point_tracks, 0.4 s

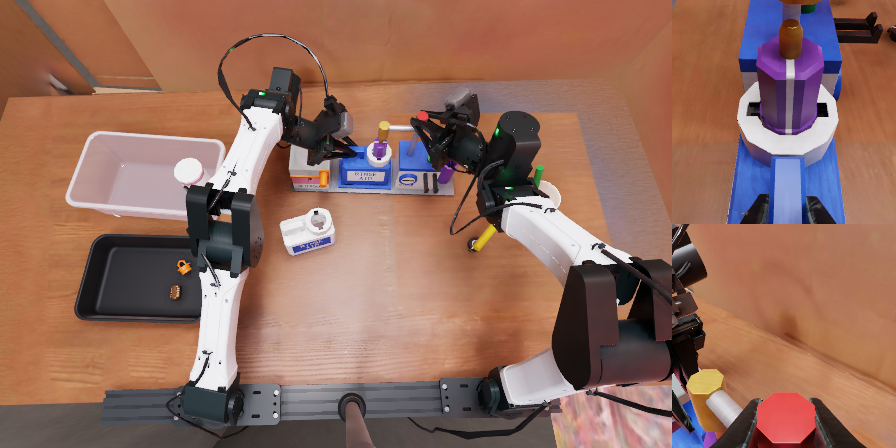R 158 -194 689, -66 -61 43, 73 -64 23, 20. L 34 -160 796, 88 21 44, -4 93 -36, 14. Camera 801, -1 -35 -94
0: (473.4, 154.1, 0.637)
1: (413.1, 126.3, 0.684)
2: (427.6, 114.0, 0.694)
10: (300.5, 132.4, 0.744)
11: (351.3, 156.7, 0.790)
12: (351.7, 143.2, 0.802)

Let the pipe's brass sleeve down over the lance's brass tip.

0: (473.8, 152.5, 0.637)
1: (414.3, 123.7, 0.684)
2: (426.9, 113.0, 0.691)
10: (300.9, 132.8, 0.746)
11: (351.4, 154.3, 0.796)
12: (351.7, 146.1, 0.803)
